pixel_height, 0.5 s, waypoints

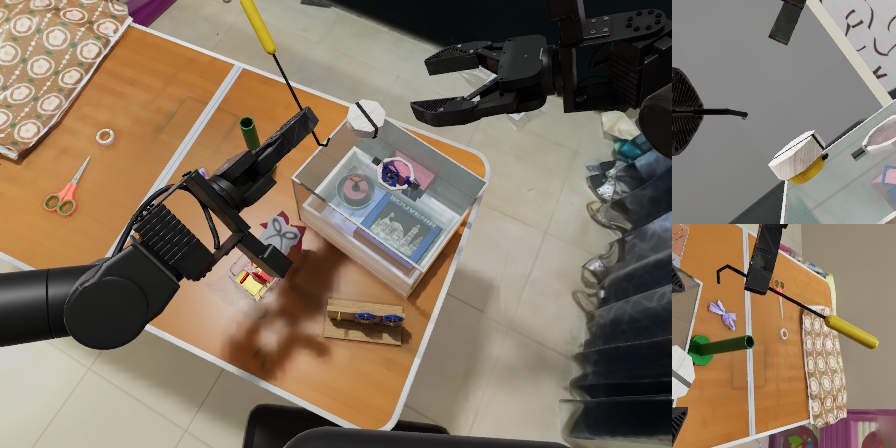R 116 491 405, -85 48 23, 31 9 95, 79. L -41 516 367, 60 13 79, -54 79 28, 4. Camera 813, 0 93 38, 100 0 0

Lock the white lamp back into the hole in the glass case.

R403109242510489499513 L280097319459483445496
